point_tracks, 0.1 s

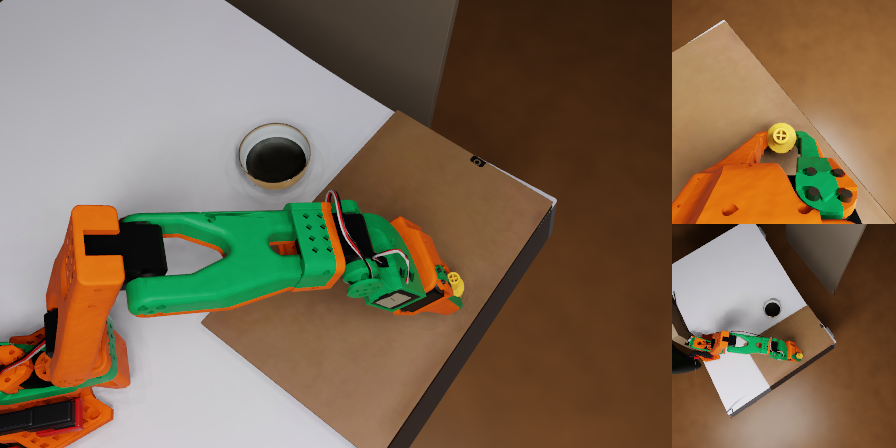R 96 56 554, 55 25 80, 26 85 -45, 22. Camera 544, 0 -46 -89
0: (378.8, 260.8, 0.458)
1: (439.9, 267.8, 0.564)
2: (456.5, 311.6, 0.545)

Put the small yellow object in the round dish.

0: (371.9, 245.0, 0.433)
1: (442.2, 266.7, 0.533)
2: (450.5, 288.4, 0.524)
